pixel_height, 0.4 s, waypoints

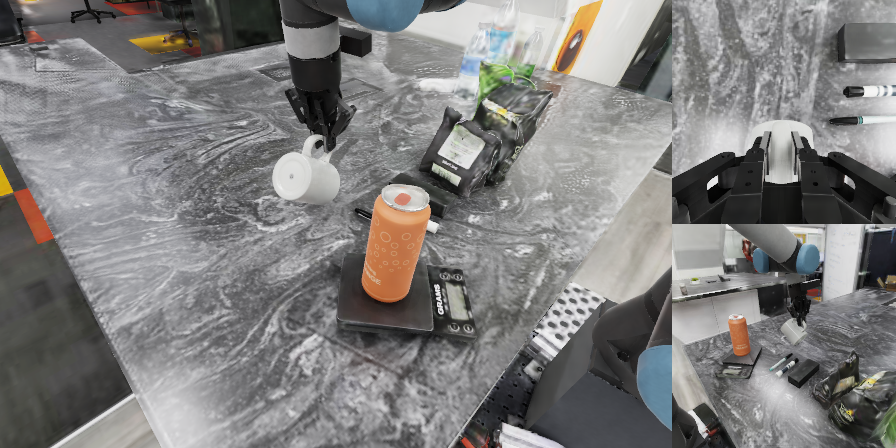R -7 300 569, 11 98 14, 78 0 -63, 17. Camera 427, 3 65 76, 100 -5 0

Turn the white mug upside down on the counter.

R333147101460494531483
